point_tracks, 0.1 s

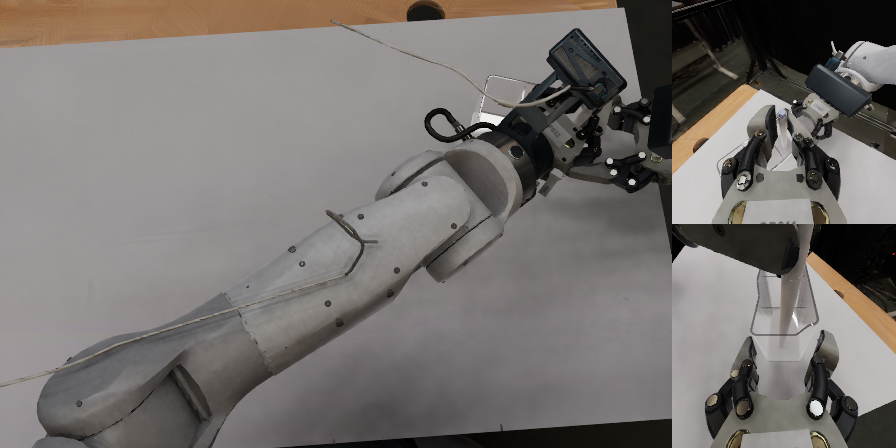R 273 -97 923, -94 -15 29, 23 -94 24, 66. L 270 -128 834, 74 -50 44, 62 76 -19, 12. Camera 921, 0 -25 -97
0: (689.2, 151.7, 0.888)
1: (570.0, 173.2, 0.913)
2: (581.9, 104.0, 0.934)
10: (524.0, 152.8, 0.781)
11: (610.0, 110.3, 0.831)
12: (588.2, 87.3, 0.837)

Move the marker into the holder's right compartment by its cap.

0: (689.2, 151.6, 0.888)
1: (571.5, 164.6, 0.915)
2: (580.4, 112.3, 0.931)
10: (522.2, 157.2, 0.789)
11: (618.1, 126.4, 0.836)
12: (575.4, 81.0, 0.849)
